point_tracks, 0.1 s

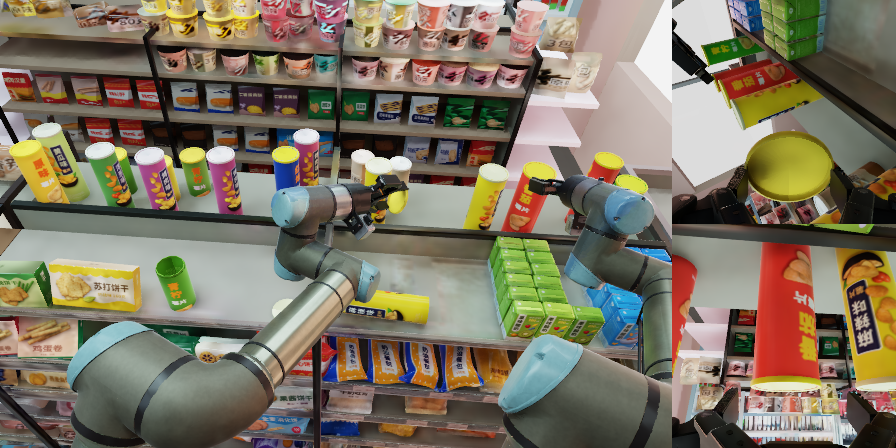R 520 -104 1122, -2 -28 96, -100 -1 -3, 87. L 136 -66 1082, 75 -11 66, -50 56 66, 69. Camera 939, 3 -72 -69
0: (576.5, 191.5, 1.007)
1: (572.5, 181.3, 1.123)
2: (528.8, 180.6, 1.120)
10: (357.5, 199.8, 1.003)
11: (383.4, 206.9, 1.111)
12: (405.6, 184.0, 1.052)

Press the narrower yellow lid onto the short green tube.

0: (576.5, 191.6, 1.007)
1: (572.6, 181.3, 1.124)
2: (528.8, 180.6, 1.121)
10: (341.2, 191.6, 0.955)
11: (381.6, 190.4, 1.039)
12: (392.9, 169.1, 0.986)
